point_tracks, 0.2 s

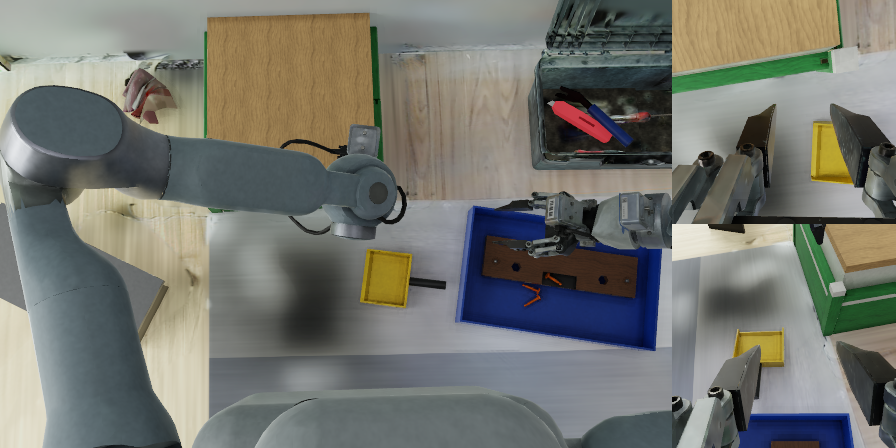R 258 3 1055, -77 3 64, 11 -98 18, 51. L 36 -53 1133, 3 -4 100, 99 11 -2, 35. Camera 1330, 0 -18 -98
0: (576.1, 223.7, 0.978)
1: (498.5, 248.2, 1.048)
2: (501.6, 204.0, 1.061)
10: (357.9, 192.0, 1.014)
11: (373.6, 194.5, 1.133)
12: (341.1, 190.9, 1.134)

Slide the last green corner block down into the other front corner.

0: (576.3, 223.4, 0.977)
1: (498.7, 248.2, 1.048)
2: (501.8, 203.6, 1.061)
10: (335.7, 209.3, 0.982)
11: (356.9, 209.7, 1.100)
12: (323.6, 202.3, 1.102)
